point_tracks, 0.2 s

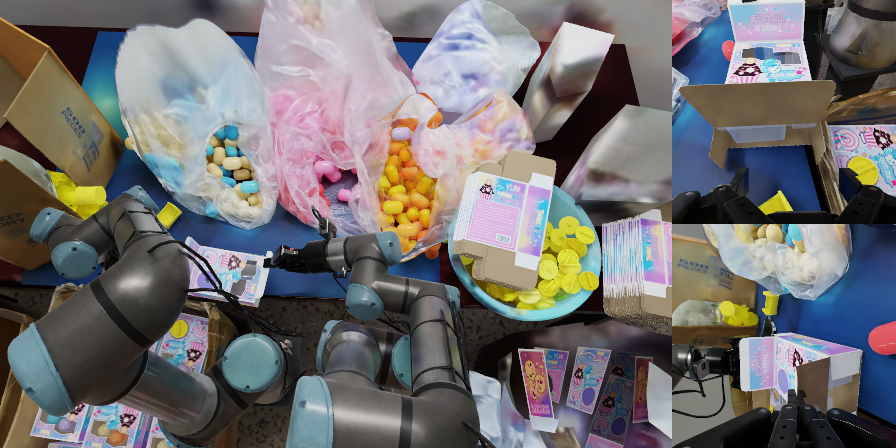R -160 95 1132, -90 15 42, 44 41 80, 1. L -420 127 1195, 59 41 69, -22 91 -36, 88. Camera 1209, 0 -38 -93
0: (313.0, 257.7, 1.082)
1: (266.6, 262.0, 1.124)
2: (271.5, 265.1, 1.141)
10: (127.2, 256.9, 1.113)
11: (162.4, 294.8, 1.176)
12: (177.1, 254.5, 1.215)

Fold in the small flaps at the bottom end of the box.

0: (313.0, 257.7, 1.082)
1: (266.6, 262.1, 1.124)
2: (271.5, 265.1, 1.141)
10: (128.3, 258.3, 1.114)
11: (164.3, 295.6, 1.177)
12: (177.9, 255.2, 1.216)
